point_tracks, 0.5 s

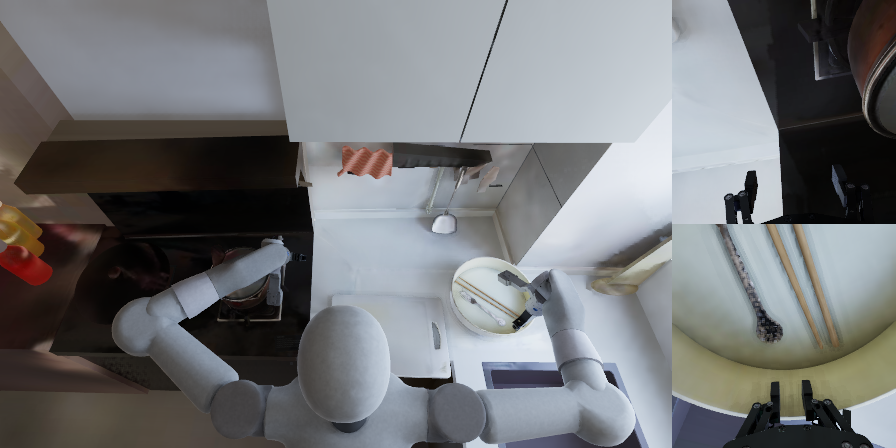R 607 334 1245, 5 60 80, 87 -42 27, 20. L -153 107 1254, 8 9 99, -99 -11 9, 71. Camera 1307, -2 -56 -82
0: (533.2, 309.8, 1.150)
1: (515.2, 328.2, 1.240)
2: (524.3, 322.2, 1.250)
10: (282.0, 256.2, 1.135)
11: (276.8, 254.7, 1.258)
12: (303.5, 257.8, 1.250)

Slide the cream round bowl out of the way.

0: (539.4, 319.4, 1.132)
1: (520.2, 337.0, 1.223)
2: (529.7, 331.3, 1.233)
10: (282.0, 255.6, 1.134)
11: (276.8, 254.0, 1.257)
12: (303.5, 257.0, 1.249)
